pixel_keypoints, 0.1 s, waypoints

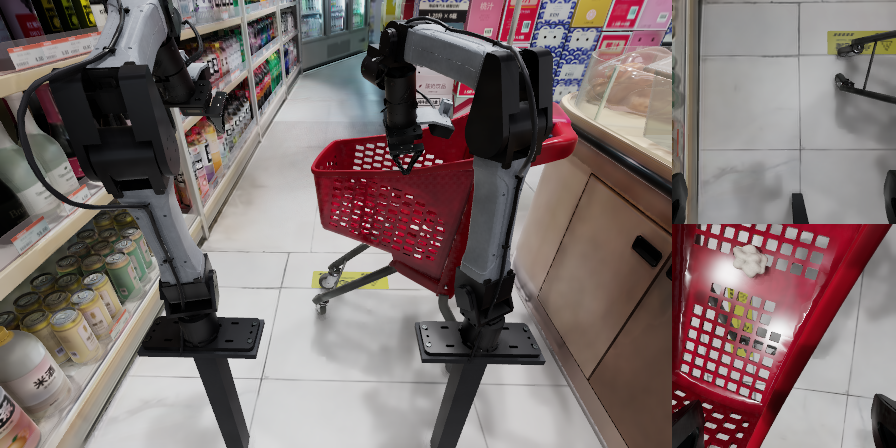R 147 -147 776, 17 66 73, 2 74 -68, 82. L -284 -198 725, 1 49 87, 100 1 -2, 98. Camera 971, -1 -83 -56

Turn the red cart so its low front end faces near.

R564321497563374496568416504
